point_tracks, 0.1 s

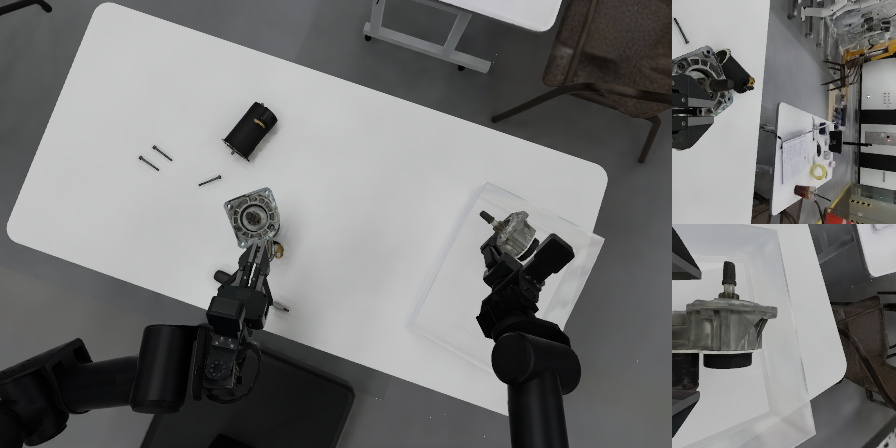R 343 64 1042, 34 -36 87, 78 63 -4, 88. L -132 50 912, 19 -86 48, 98 20 -3, 8. Camera 1156, 0 -10 -99
0: (510.2, 285.3, 0.938)
1: (491.7, 239.4, 1.044)
2: (535.6, 274.6, 1.040)
10: (238.5, 320.7, 0.855)
11: (266.0, 255.4, 0.912)
12: (249.9, 252.1, 0.912)

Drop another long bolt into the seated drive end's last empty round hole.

0: (510.2, 285.3, 0.938)
1: (491.6, 239.3, 1.044)
2: (535.7, 274.7, 1.040)
10: (243.5, 315.3, 0.884)
11: (267.1, 247.4, 0.919)
12: (255.7, 245.0, 0.920)
